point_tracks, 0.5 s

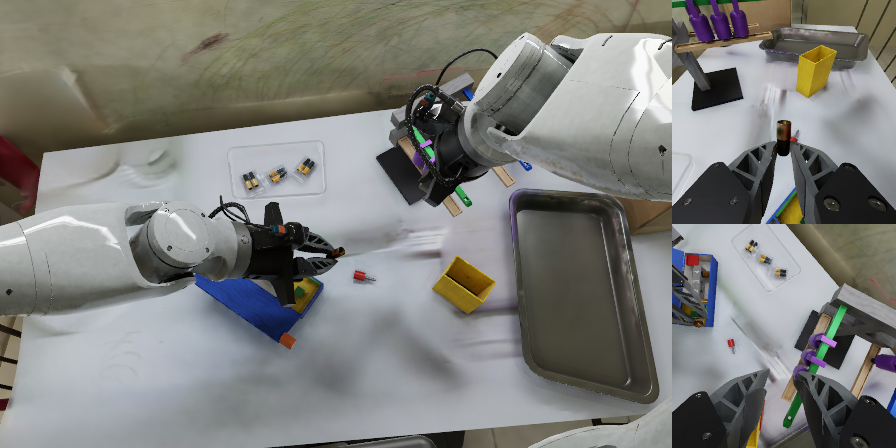R 137 -67 720, -21 17 96, 54 -80 26, 30. L -12 49 795, 74 9 66, 19 92 -34, 11. Camera 864, 2 -35 -94
0: (477.4, 148.0, 0.605)
1: (427.4, 189.5, 0.714)
2: (445.2, 161.3, 0.727)
10: (261.8, 251.9, 0.716)
11: (330.2, 266.2, 0.790)
12: (326.5, 246.9, 0.801)

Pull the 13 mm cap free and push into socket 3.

0: (461.2, 171.1, 0.603)
1: (411.6, 212.8, 0.709)
2: (411.1, 176.6, 0.719)
10: (261.6, 252.0, 0.716)
11: (329.4, 262.8, 0.792)
12: (327.0, 250.3, 0.799)
